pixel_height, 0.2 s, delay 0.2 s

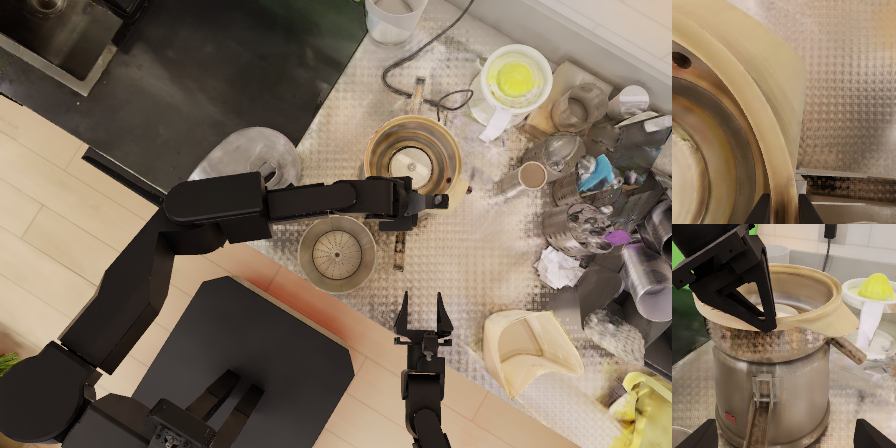R 165 1121 -46, 4 13 99, 100 0 -4, 59. L 153 1155 129, 49 87 -1, -2 0 -100, 12. Camera 1392, 0 100 9, 100 0 0

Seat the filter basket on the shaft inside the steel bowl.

R423298271500500500501 L413210240500500500516
